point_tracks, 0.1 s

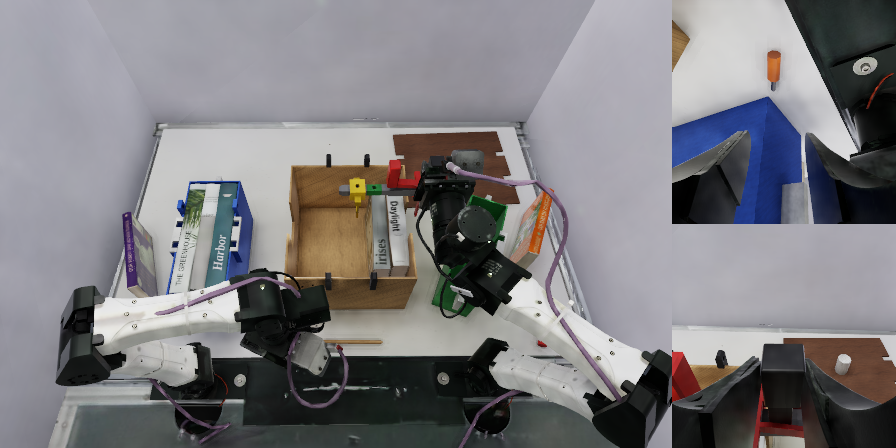R 183 -108 745, -2 -92 39, 100 -2 0, 26. L -142 219 817, -2 47 88, -43 79 -44, 43. Camera 944, 0 -51 -86
0: (444.3, 225.5, 0.697)
1: (423.7, 165.3, 0.745)
2: (448.8, 164.9, 0.745)
10: (256.0, 316.6, 0.712)
11: (257.3, 347.7, 0.804)
12: (273.2, 319.0, 0.831)

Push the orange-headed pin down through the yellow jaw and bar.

0: (444.3, 225.5, 0.697)
1: (430.8, 165.2, 0.745)
2: (441.8, 165.0, 0.745)
10: (261.2, 319.6, 0.738)
11: (255.7, 346.1, 0.831)
12: (271.5, 319.1, 0.859)
